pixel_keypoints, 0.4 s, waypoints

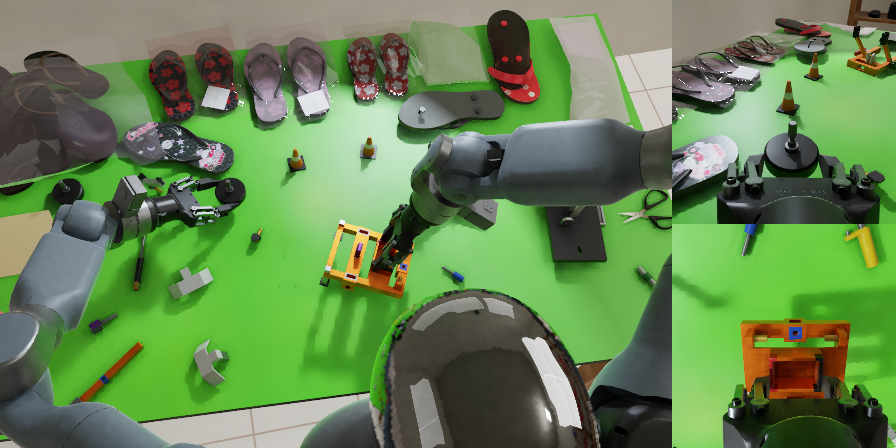R 76 56 1212, -39 46 79, -25 78 -58, 54. L -211 -59 1325, 70 -23 67, 58 73 -36, 60. Camera 1206, 0 -44 -90

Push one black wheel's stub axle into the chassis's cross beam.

R571499492544538483536557501 L340474500398465506387445494
